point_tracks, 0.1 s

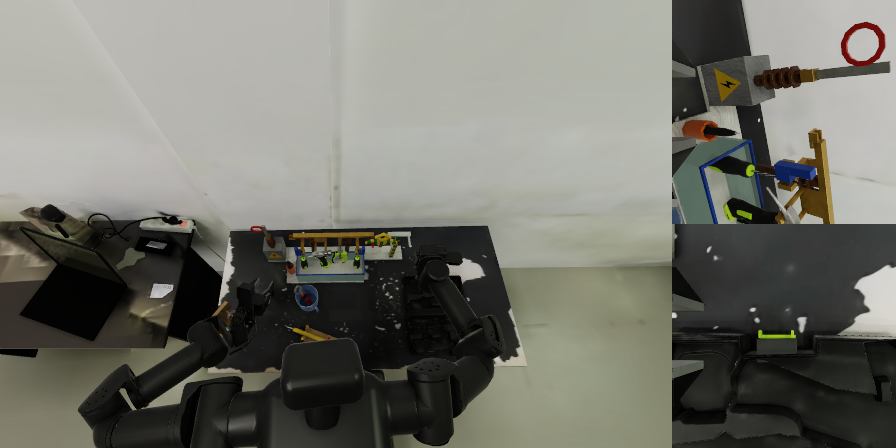R 339 199 1289, 1 47 88, 2 88 -47, 37. L -257 217 1129, 21 -51 83, 97 21 -11, 45. Camera 1300, 0 -47 -89
0: (425.3, 261.9, 1.182)
1: (417.3, 265.7, 1.302)
2: (419.2, 279.1, 1.275)
10: (250.4, 308.6, 1.029)
11: (273.4, 286.1, 1.125)
12: (256.3, 282.0, 1.132)

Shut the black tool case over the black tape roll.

0: (423.8, 263.8, 1.198)
1: (415.9, 267.5, 1.318)
2: (417.9, 280.7, 1.290)
10: (250.4, 308.5, 1.029)
11: (273.6, 286.2, 1.125)
12: (256.2, 281.9, 1.132)
